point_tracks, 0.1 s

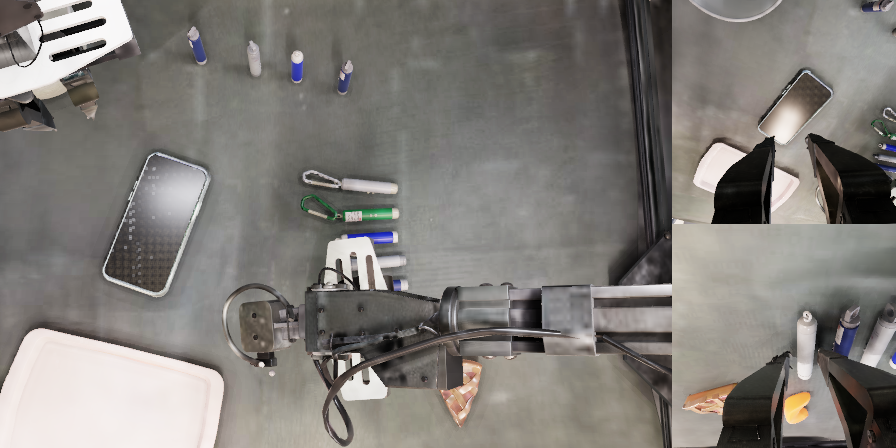R 51 97 683, 26 12 96, -8 -99 15, 19. L -219 -91 506, -9 16 98, 92 -35 14, 25. Camera 701, 7 -16 -98
0: (358.4, 314.9, 0.568)
1: (384.3, 331.0, 0.680)
2: (381.0, 295.3, 0.686)
10: (0.5, 46.9, 0.388)
11: (92.4, 102.4, 0.509)
12: (38.2, 120.5, 0.502)

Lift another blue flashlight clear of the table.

0: (384.3, 309.8, 0.535)
1: (389.4, 332.6, 0.650)
2: (385.6, 286.9, 0.657)
10: (0.6, 47.0, 0.388)
11: (93.2, 102.3, 0.509)
12: (37.5, 120.8, 0.502)
